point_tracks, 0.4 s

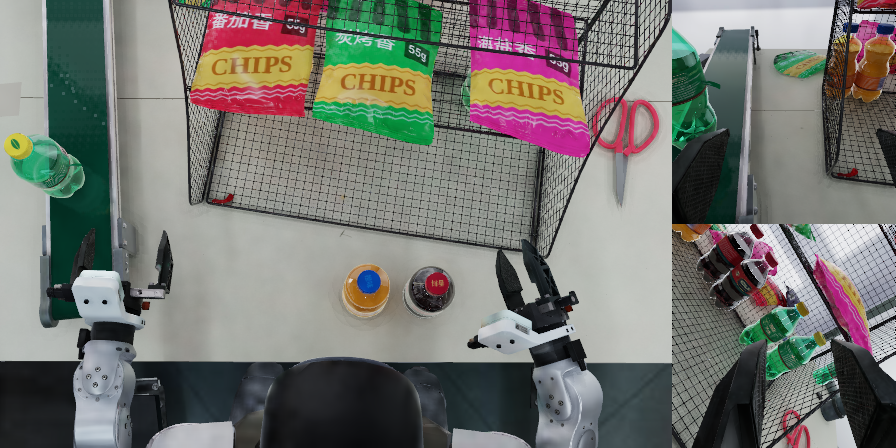R 210 36 818, -29 -92 25, 55 -38 -75, 33. L -253 16 841, 4 -93 36, 100 3 -2, 83. Camera 995, 0 -22 -97
0: (551.0, 352.9, 0.787)
1: (497.3, 262.1, 0.838)
2: (530.6, 246.5, 0.798)
10: (113.0, 334.9, 0.797)
11: (170.3, 238.6, 0.839)
12: (86.2, 235.9, 0.842)

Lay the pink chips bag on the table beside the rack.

0: (550.9, 336.8, 0.786)
1: (512.1, 242.7, 0.841)
2: (540.0, 229.5, 0.797)
10: (85.5, 327.5, 0.792)
11: (124.0, 225.7, 0.844)
12: (39.4, 241.8, 0.840)
